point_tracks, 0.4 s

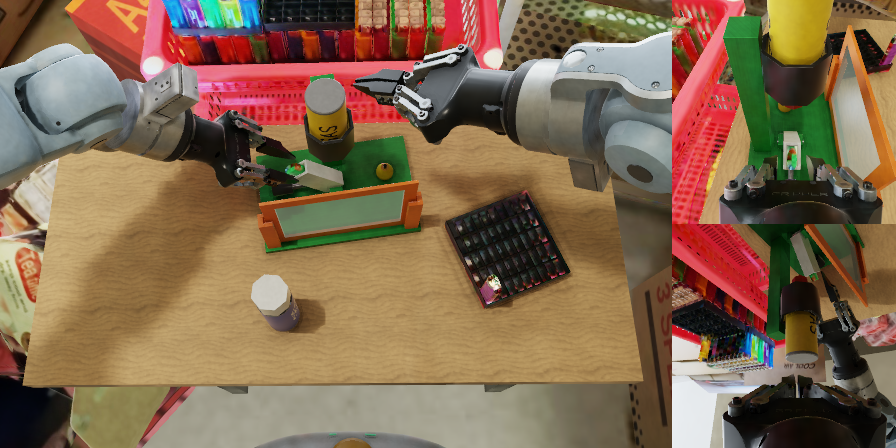R 27 -140 644, -73 -23 64, -49 82 -27, 4. L -59 -73 840, 67 16 72, 13 93 -33, 33. Camera 1364, -4 -34 -94
0: (465.3, 96.4, 0.567)
1: (368.3, 75.6, 0.648)
2: (356.6, 94.1, 0.641)
10: (216.9, 145.0, 0.753)
11: (292.8, 186.5, 0.831)
12: (288.4, 150.2, 0.849)

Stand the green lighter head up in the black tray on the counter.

0: (465.4, 96.3, 0.567)
1: (368.1, 75.7, 0.648)
2: (356.8, 93.8, 0.641)
10: (217.6, 144.9, 0.753)
11: (292.1, 175.0, 0.837)
12: (290.4, 161.2, 0.844)
